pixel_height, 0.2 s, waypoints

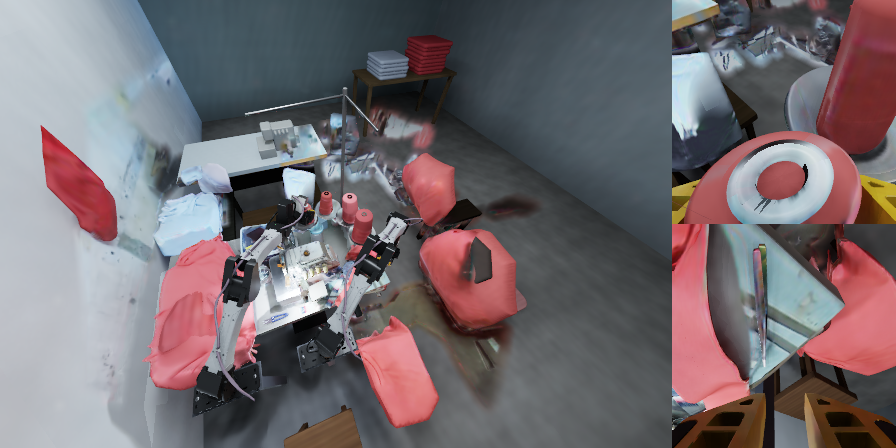R 226 853 426, -10 96 -26, 87 -4 -49, 19. L -149 750 657, 38 43 82, 91 0 -41, 59. Camera 976, 0 80 60, 100 0 0

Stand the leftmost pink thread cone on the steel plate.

R384261122500500500501 L306210226500500500496
